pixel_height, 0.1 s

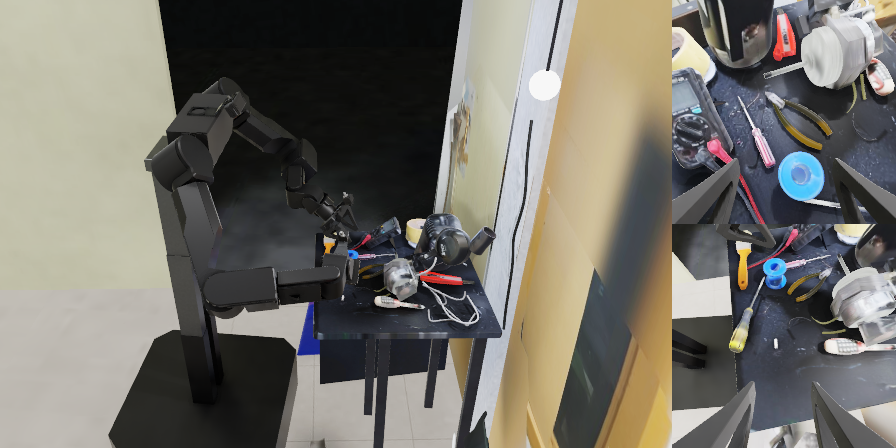R 20 1074 1331, 13 71 70, 98 0 -18, 43. L 48 1136 1607, 72 64 -25, -32 0 -95, 70. Camera 1251, 0 56 83, 100 0 0

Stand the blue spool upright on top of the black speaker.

R343273177500500500501 L347239096501500502502
